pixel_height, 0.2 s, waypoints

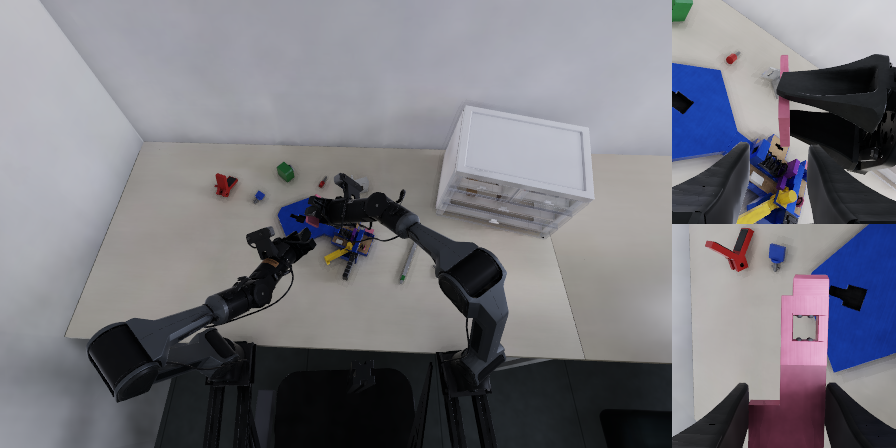R -63 816 450, -72 63 28, 65 76 -4, 41. L -98 797 381, 38 43 82, 79 -61 -4, 31. Camera 992, -1 89 46, 100 1 0

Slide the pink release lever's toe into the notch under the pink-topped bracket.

R312213182500500502489 L298233202502497498501
